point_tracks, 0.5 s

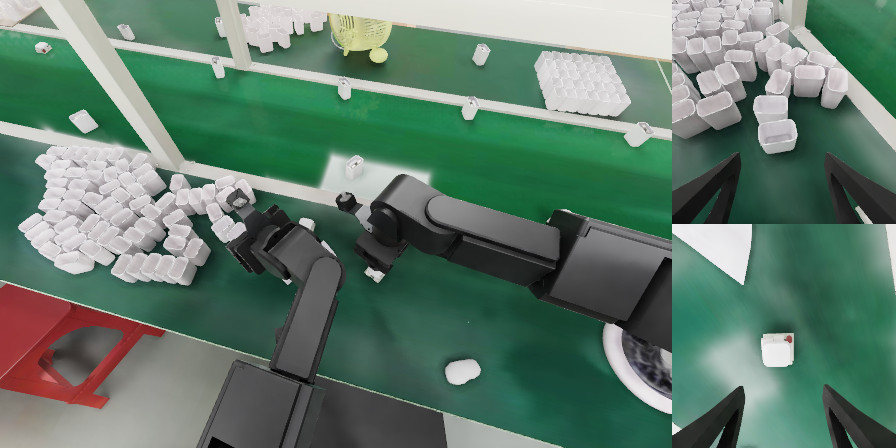R 87 56 558, 0 50 87, 63 -67 38, 59. L -166 16 572, -62 -16 77, 65 -66 39, 66. Base. Camera 593, 0 -50 -87
0: (393.4, 221.9, 0.454)
1: (370.4, 269.5, 0.543)
2: (394.6, 239.6, 0.573)
10: (279.1, 245.9, 0.480)
11: (265.9, 217.6, 0.589)
12: (231.7, 247.5, 0.556)
base: (0.000, 0.000, 0.000)

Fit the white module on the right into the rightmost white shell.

0: (393.4, 222.0, 0.454)
1: (370.1, 269.9, 0.543)
2: (394.8, 239.4, 0.573)
10: (279.2, 245.9, 0.480)
11: (266.2, 217.4, 0.589)
12: (231.5, 247.8, 0.555)
base: (0.015, -0.002, 0.004)
